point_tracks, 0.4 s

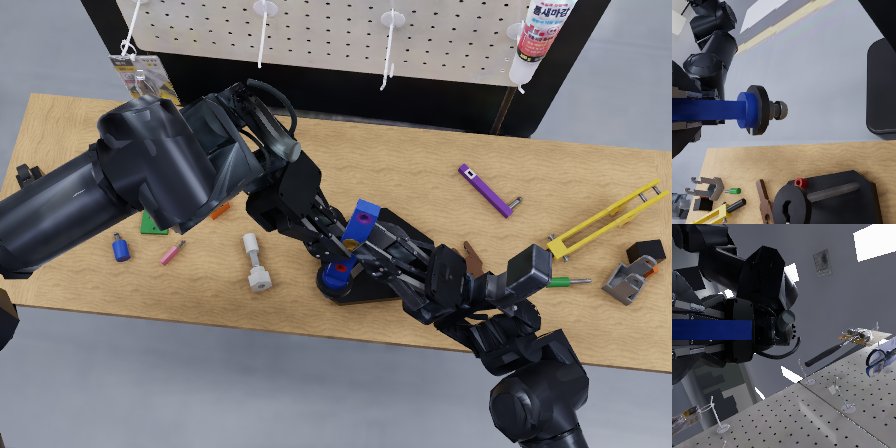R 41 22 789, -80 -53 -28, 24 -72 65, 26. L 2 24 807, 62 64 47, 25 -72 65, 16. Camera 1164, 0 -36 -93
0: (448.8, 294.0, 0.823)
1: (366.9, 257.4, 0.774)
2: (375.1, 228.5, 0.804)
10: (271.4, 177.3, 0.751)
11: (341.6, 233.3, 0.819)
12: (334.1, 255.9, 0.795)

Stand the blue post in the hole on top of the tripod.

0: (458.9, 300.0, 0.827)
1: (377.8, 264.1, 0.778)
2: (385.9, 234.4, 0.809)
10: (271.5, 177.5, 0.751)
11: (340.0, 238.6, 0.814)
12: (335.9, 250.9, 0.801)
